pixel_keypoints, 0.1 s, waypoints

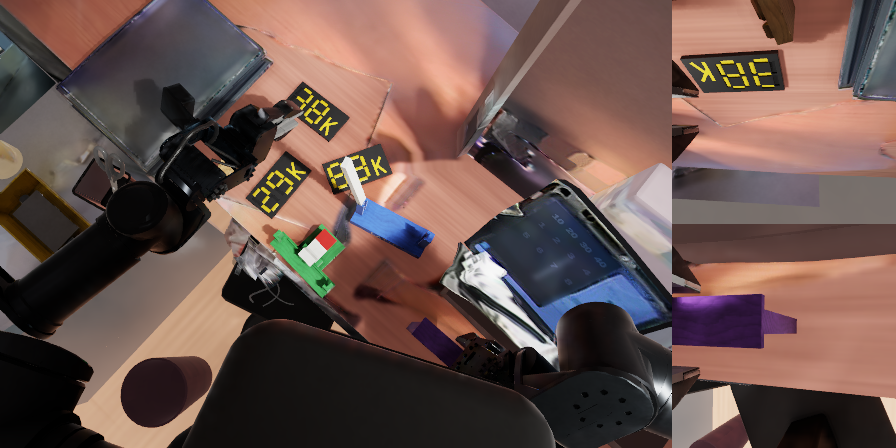R 176 206 729, -14 9 99, -67 73 -16, 56. L -77 -179 799, 56 -49 67, 37 -57 -73, 21. Camera 853, 0 -20 -98

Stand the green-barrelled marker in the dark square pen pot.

R665737439643674450609738449 L404380500458324497450354502
